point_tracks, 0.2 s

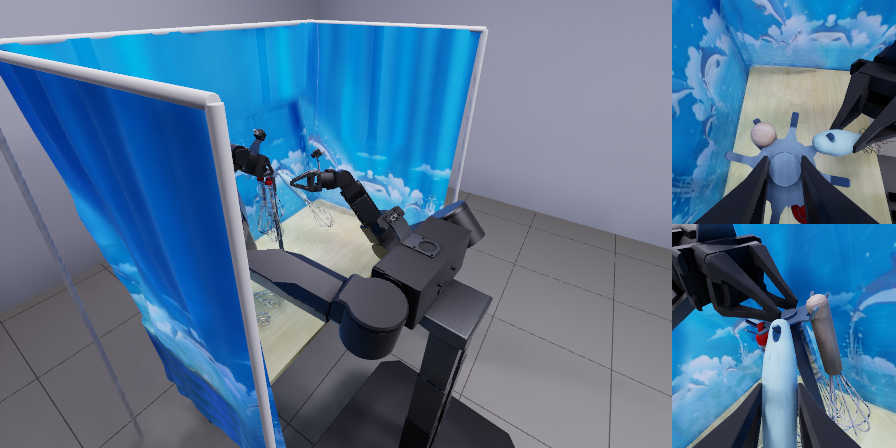R -144 -140 1104, -99 11 -12, -15 -23 96, 26. L -226 -176 1081, 41 14 90, 85 30 -44, 25. Base. Camera 871, 0 -83 -56
0: (328.6, 179.4, 1.119)
1: (293.7, 183.5, 1.082)
2: (293.4, 182.0, 1.126)
10: (243.5, 159.4, 0.973)
11: (273.0, 172.4, 1.071)
12: (262.6, 169.3, 1.091)
base: (0.000, 0.000, 0.000)

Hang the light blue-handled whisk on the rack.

0: (328.1, 179.6, 1.119)
1: (293.1, 183.1, 1.093)
2: (292.9, 182.4, 1.113)
10: (244.4, 159.3, 0.973)
11: (273.0, 172.6, 1.073)
12: (263.9, 169.8, 1.090)
